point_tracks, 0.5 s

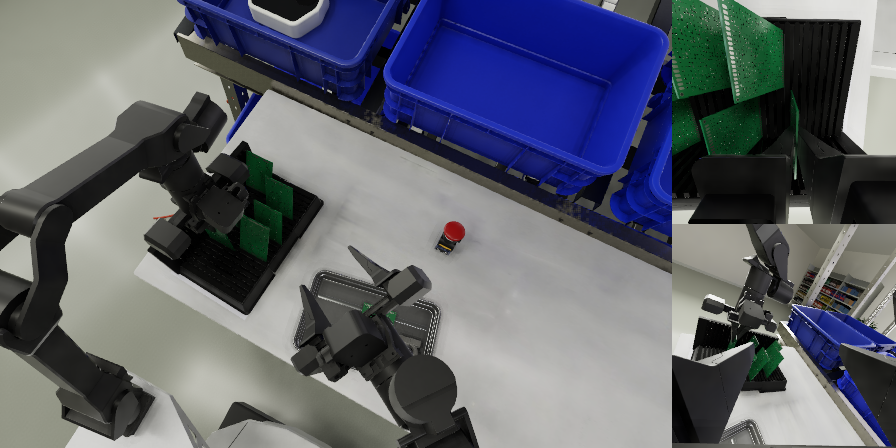R -7 63 548, -52 -75 40, 75 -63 -20, 78. L -212 3 738, 5 50 86, -53 75 -40, 1. Camera 770, 1 -39 -92
0: (384.3, 356.0, 0.500)
1: (302.3, 296.6, 0.558)
2: (359.9, 249.8, 0.538)
10: (187.8, 185.2, 0.634)
11: (208.4, 230.4, 0.734)
12: (216.2, 221.3, 0.742)

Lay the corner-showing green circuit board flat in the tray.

0: (384.3, 356.1, 0.500)
1: (302.4, 296.7, 0.558)
2: (359.9, 250.0, 0.538)
10: (182.4, 177.6, 0.612)
11: (204.5, 225.0, 0.712)
12: (212.3, 216.0, 0.720)
